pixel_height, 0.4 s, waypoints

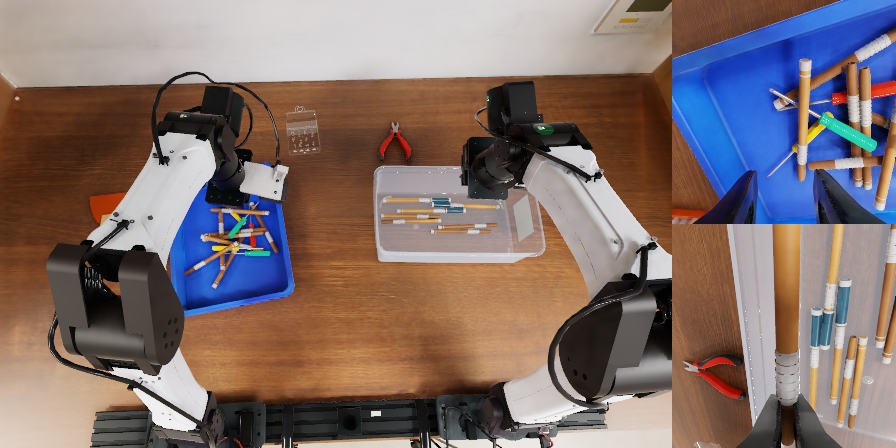R 251 649 351, -2 94 34, -2 34 -94, 8. L -178 682 335, -1 99 15, -11 15 -98, 29. Camera 794, 1 93 37, 100 -1 0

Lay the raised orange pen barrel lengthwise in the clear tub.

R459199074474500499492 L240192112500500500501
